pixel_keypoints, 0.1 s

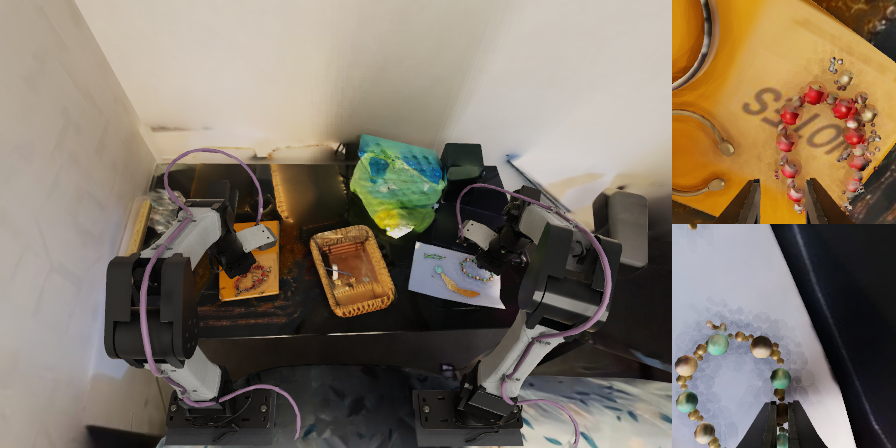R 358 97 963, -12 45 89, 64 -65 41, 5. L -216 97 908, 7 47 88, 60 69 -41, 20. Camera 893, 1 -52 -86

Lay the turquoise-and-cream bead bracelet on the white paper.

R670530500644563502647556498 L390530500412575498401552502
